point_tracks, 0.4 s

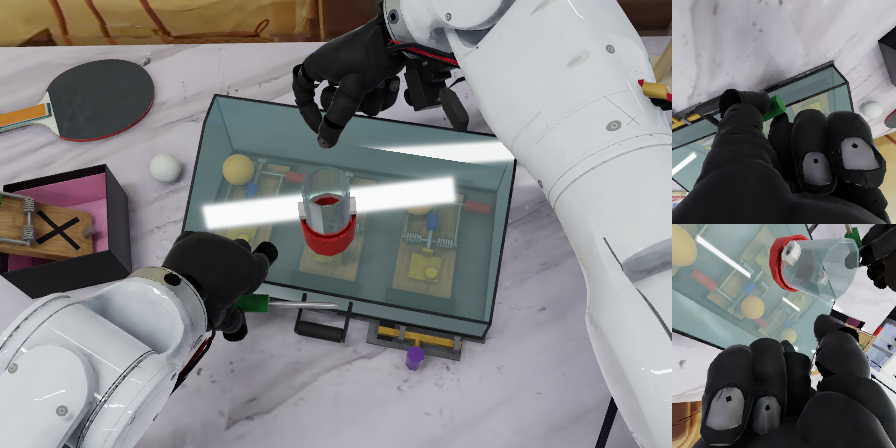R -10 -99 648, -35 87 35, 18 43 -89, 36, tips -60 -107 191, -49 -154 203, -50 -116 104, -25 -109 113, -14 -107 107. L -99 78 640, 26 46 85, -1 -87 48, 14, tips -15 124 206, -5 135 201, -23 116 122, -2 109 119, 11 106 111. Camera 698, -4 -48 -88
0: (367.7, 19.4, 0.606)
1: (322.4, 123.5, 0.673)
2: (331.1, 139.0, 0.623)
3: (-0.060, -0.107, 0.191)
4: (-0.049, -0.154, 0.203)
5: (-0.050, -0.116, 0.104)
6: (-0.025, -0.109, 0.113)
7: (-0.014, -0.107, 0.107)
10: (189.1, 249.5, 0.539)
11: (243.0, 283.4, 0.649)
12: (241.0, 314.1, 0.632)
13: (-0.015, 0.124, 0.206)
14: (-0.005, 0.135, 0.201)
15: (-0.023, 0.116, 0.122)
16: (-0.002, 0.109, 0.119)
17: (0.011, 0.106, 0.111)

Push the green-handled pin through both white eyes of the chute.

0: (367.7, 19.5, 0.606)
1: (322.1, 123.1, 0.674)
2: (331.4, 139.6, 0.621)
3: (-0.060, -0.108, 0.191)
4: (-0.048, -0.153, 0.203)
10: (136.9, 194.4, 0.538)
11: (200.5, 240.4, 0.646)
12: (199.7, 257.5, 0.636)
